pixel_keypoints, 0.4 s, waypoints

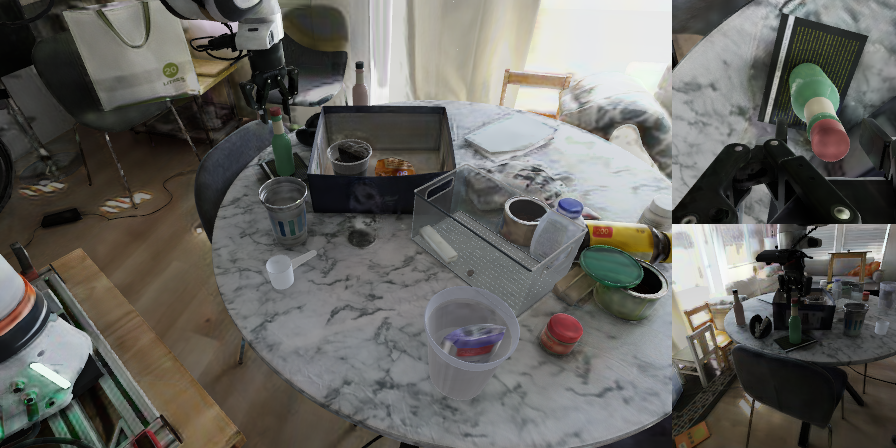R -141 -254 914, 5 76 65, 77 -44 45, 58. Camera 577, -7 -74 -67

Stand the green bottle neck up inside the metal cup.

R433267506434348516448340496
